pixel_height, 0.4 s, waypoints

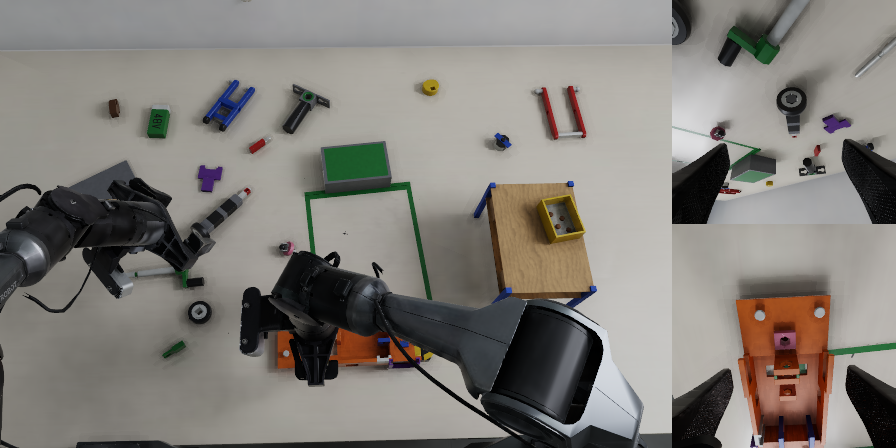R -25 799 185, 4 100 1, -2 -1 100, 96. L -222 757 335, 38 85 37, -70 0 71, 95. Camera 850, 0 91 41, 100 0 0

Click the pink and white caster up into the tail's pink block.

R319335049498502499501 L183224093500500501499
